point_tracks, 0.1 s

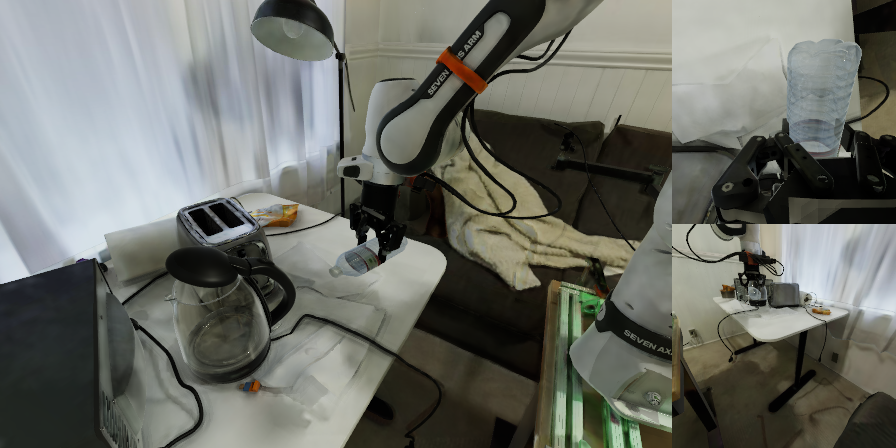R 76 64 707, -8 90 43, 63 38 -68, 58. Camera 552, 0 -86 -51
0: (378.6, 201.9, 0.655)
1: (359.0, 245.8, 0.733)
2: (384.5, 261.7, 0.680)

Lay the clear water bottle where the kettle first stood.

0: (375.0, 205.1, 0.620)
1: (359.4, 255.2, 0.683)
2: (373.5, 263.4, 0.659)
